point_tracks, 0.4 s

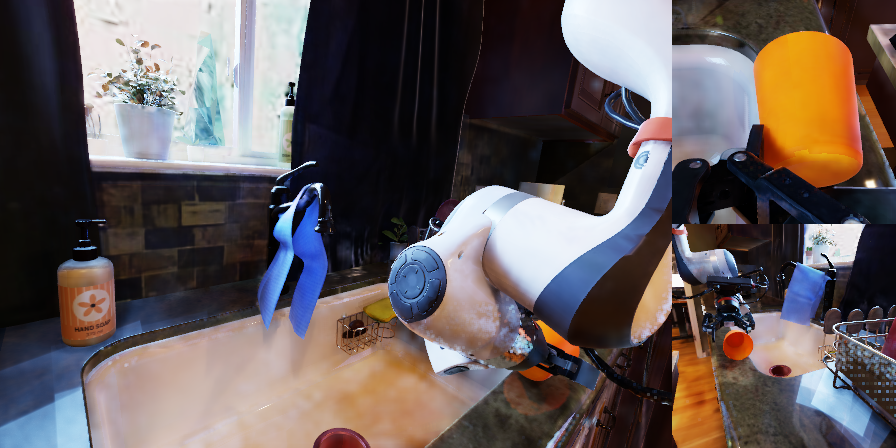R 315 203 490, 71 43 56, 55 15 -82, 88. Camera 516, 8 -98 -18
0: (512.8, 340.2, 0.422)
1: (509.5, 342.6, 0.534)
2: (587.2, 378.1, 0.446)

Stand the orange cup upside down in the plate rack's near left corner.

0: (507.5, 336.7, 0.422)
1: (501.8, 337.4, 0.536)
2: (577.9, 373.9, 0.450)
